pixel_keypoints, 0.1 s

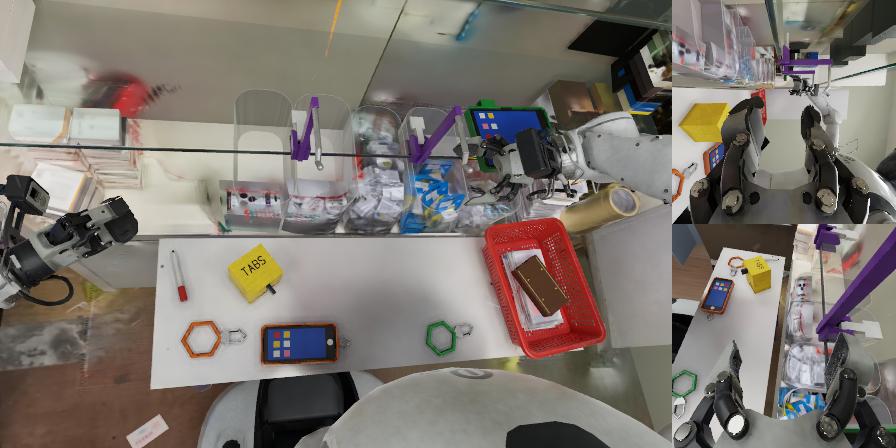R 217 -83 714, -97 17 16, -14 -97 20, 94. L -314 -17 604, 76 -52 39, 22 -35 -91, 36. Camera 855, 22 -35 -91

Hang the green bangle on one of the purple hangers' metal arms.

R698424491632492502619402497 L204550500283471496293494503
